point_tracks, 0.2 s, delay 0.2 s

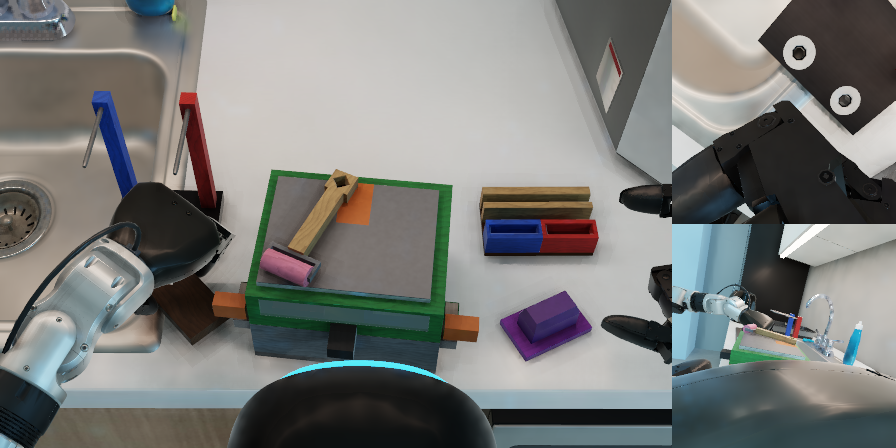R 225 21 747, -96 -28 3, 27 -89 36, 96, tips -43 24 119, -49 133 115, -61 44 48. L -147 57 868, 0 61 79, 75 -53 41, 42, tips 40 62 123, 43 112 118, 60 45 48. Camera 757, -2 -59 -81
0: (770.4, 294.1, 0.742)
1: (609.3, 319.6, 0.725)
2: (633.3, 186.6, 0.768)
3: (-0.043, 0.024, 0.119)
4: (-0.049, 0.133, 0.115)
5: (-0.061, 0.044, 0.048)
10: (155.7, 204.1, 0.773)
11: (202.4, 267.8, 0.880)
12: (147.1, 305.2, 0.855)
13: (0.040, 0.062, 0.123)
14: (0.043, 0.112, 0.118)
15: (0.060, 0.045, 0.048)

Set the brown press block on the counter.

0: (770.4, 294.1, 0.742)
1: (609.3, 319.5, 0.725)
2: (633.3, 186.6, 0.768)
10: (156.9, 214.1, 0.783)
11: (196.5, 279.2, 0.888)
12: (154.7, 308.0, 0.869)
